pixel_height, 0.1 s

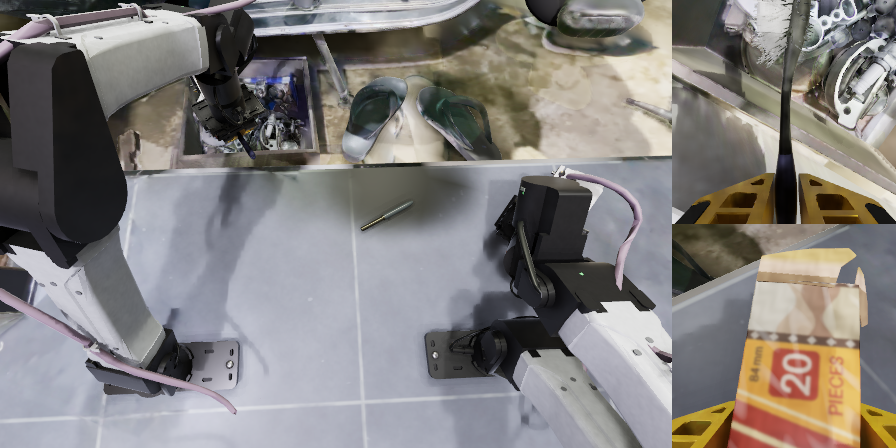R 349 494 165, 58 63 52, 77 -21 -60, 53. L -181 536 352, -12 99 12, 83 3 56, 10. Camera 719, 2 95 30, 100 -2 0

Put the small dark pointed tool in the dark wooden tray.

R524208242510488498497 L235119178504492500495
